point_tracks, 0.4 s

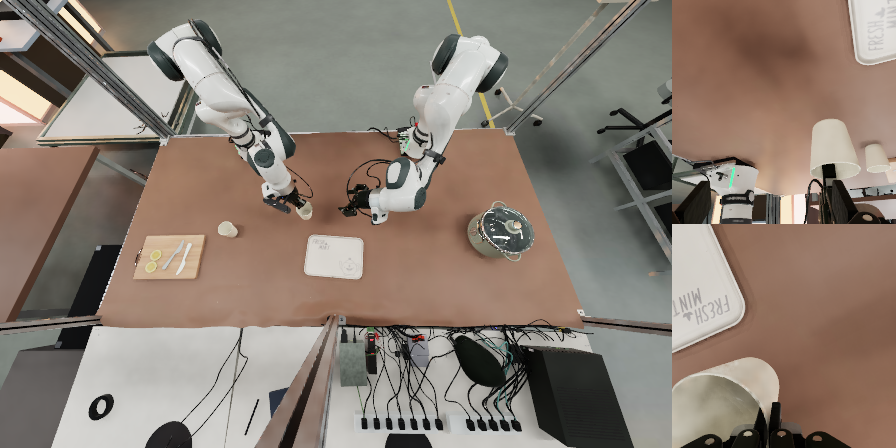R -182 -86 964, 14 38 92, -88 -38 29, 5. L 33 -104 882, -66 -6 75, -42 85 -31, 89. Camera 1068, -3 -34 -94
0: (289.9, 193.6, 0.854)
1: (300.8, 207.2, 0.960)
2: (296.5, 205.4, 0.967)
10: (363.9, 199.6, 0.792)
11: (338.3, 210.8, 0.865)
12: (348.4, 190.8, 0.899)

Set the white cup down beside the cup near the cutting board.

0: (259.5, 194.4, 0.848)
1: (273.2, 208.6, 0.953)
2: (270.2, 206.7, 0.960)
10: (369.7, 200.5, 0.779)
11: (343.5, 211.9, 0.855)
12: (353.5, 191.4, 0.887)
